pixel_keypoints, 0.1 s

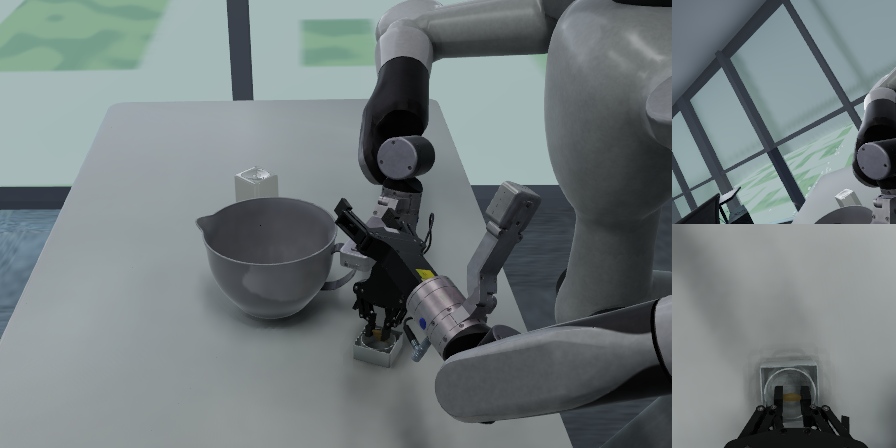R 62 152 1265, -15 97 21, -90 -22 38, 17. L 39 -9 1013, -44 -62 64, 75 14 65, 68. Camera 806, 0 -87 -50

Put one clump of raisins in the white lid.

R556540501553662502532653500 L585591500560496501503479498
